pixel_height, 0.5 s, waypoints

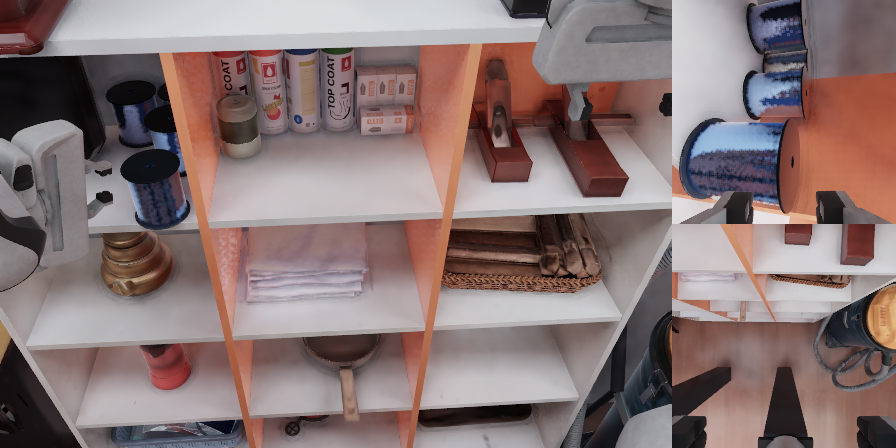R 282 287 485, 0 100 1, 100 -1 7, 78. L -333 498 635, 58 27 76, 17 -96 21, 34. Camera 907, 0 67 74, 100 1 0

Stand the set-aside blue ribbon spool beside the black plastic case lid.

L126178398500499498499
